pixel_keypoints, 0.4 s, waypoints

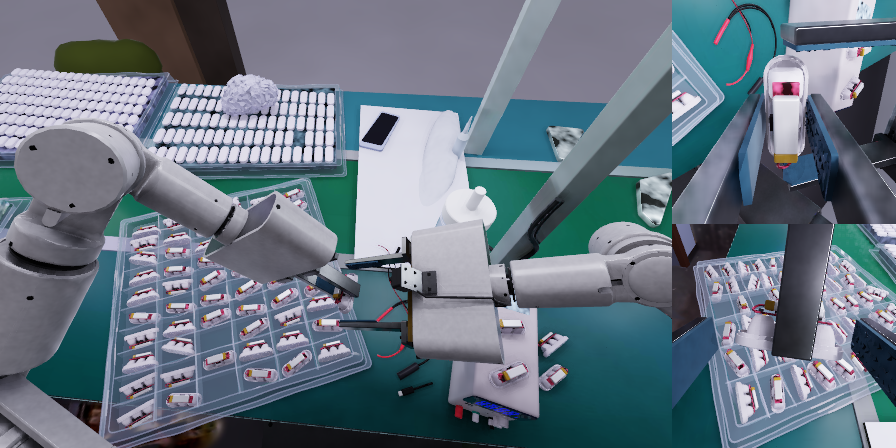R 24 98 436, -86 16 48, 10 -88 47, 78. L 11 95 443, 70 50 50, 68 -28 -68, 22. Camera 635, -1 -56 -83

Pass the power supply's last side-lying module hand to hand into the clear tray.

R652591431553657437555546449 L401563474468625520457620494
